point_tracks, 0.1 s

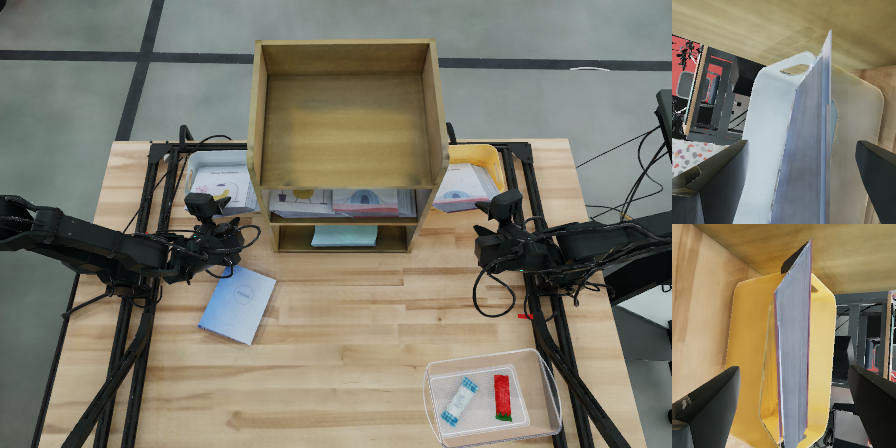R 310 -15 986, -46 -47 76, -12 -81 -57, 56. L -237 -30 1028, 37 -63 68, 20 77 60, 55. Camera 1029, -1 -41 -91
0: (522.3, 244.8, 0.895)
1: (478.8, 231.1, 1.007)
2: (480.8, 202.1, 0.964)
10: (200.1, 245.9, 0.946)
11: (236.3, 223.4, 1.050)
12: (224.9, 197.2, 1.005)

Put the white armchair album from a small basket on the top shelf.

0: (522.3, 244.8, 0.895)
1: (478.8, 231.0, 1.007)
2: (480.8, 202.4, 0.964)
10: (203.4, 242.2, 0.955)
11: (239.0, 220.1, 1.059)
12: (227.8, 194.0, 1.014)
